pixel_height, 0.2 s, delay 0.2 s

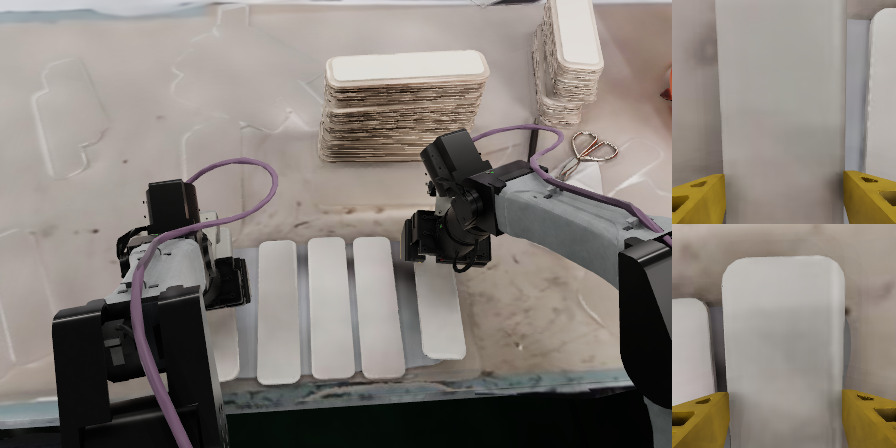R 145 720 525, -14 93 35, 99 14 1, 57. L -172 717 456, 1 90 43, 99 -8 15, 57. Camera 769, 0 78 63, 100 0 0

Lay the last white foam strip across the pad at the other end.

R435248052504502498495 L213282061505501500495
